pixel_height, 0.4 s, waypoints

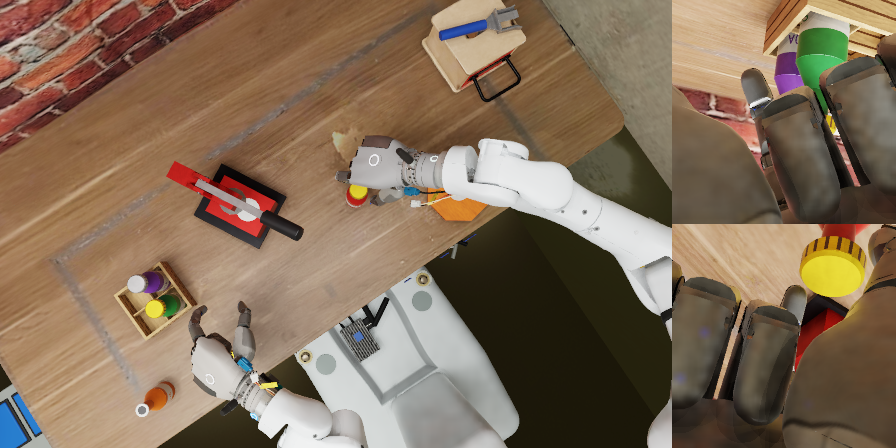R 61 841 133, 1 100 1, 80 0 -60, 47, tips -70 -133 233, -67 -190 234, -33 -144 134, -12 -146 130, 7 -153 122. L -207 863 -104, -4 83 55, -99 2 -11, 60, tips -62 129 220, -61 200 221, -24 149 122, -4 151 119, 16 156 110. Camera 979, 1 100 7, 100 -1 0

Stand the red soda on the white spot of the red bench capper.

R387167199489539525503t500500500 L295265131507556499503
